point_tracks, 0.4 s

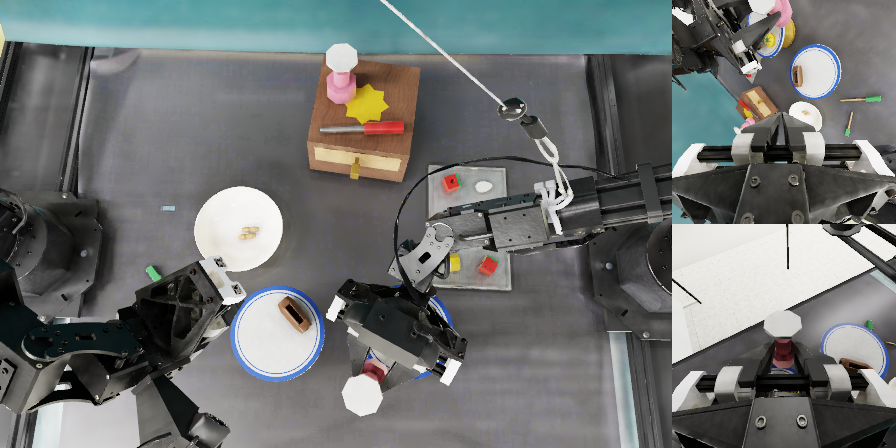R 40 183 605, -35 85 38, -87 -44 19, 21. L -108 84 547, 47 -8 88, -68 60 42, 0. Camera 787, -1 -29 -96
0: (411.4, 298.4, 0.559)
1: (385.5, 389.4, 0.601)
2: (354.2, 371.6, 0.609)
10: (143.5, 333.1, 0.442)
11: (228.5, 308.2, 0.551)
12: (239.7, 298.0, 0.543)

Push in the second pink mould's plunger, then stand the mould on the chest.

0: (367.4, 270.0, 0.561)
1: (318.4, 358.8, 0.590)
2: (304.6, 348.0, 0.593)
10: (142.4, 337.7, 0.440)
11: (228.8, 312.8, 0.549)
12: (240.1, 302.6, 0.541)
